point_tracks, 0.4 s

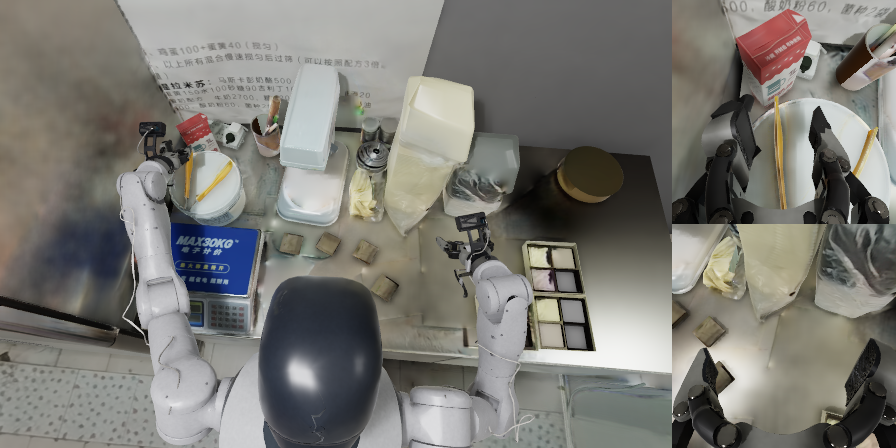R 337 26 1071, -15 -53 84, 98 -18 6, 121. L -486 -236 1224, 8 -56 83, 99 -1 -11, 46. Camera 1302, 1 -37 -93
0: (478.7, 260.2, 0.971)
1: (434.1, 238.4, 1.067)
2: (483.4, 228.9, 1.075)
10: (164.1, 165.5, 1.125)
11: (191.2, 148.5, 1.220)
12: (171.1, 149.2, 1.227)

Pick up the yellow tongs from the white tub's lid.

10: (164.1, 163.8, 1.132)
11: (190.9, 147.4, 1.229)
12: (171.3, 148.3, 1.236)
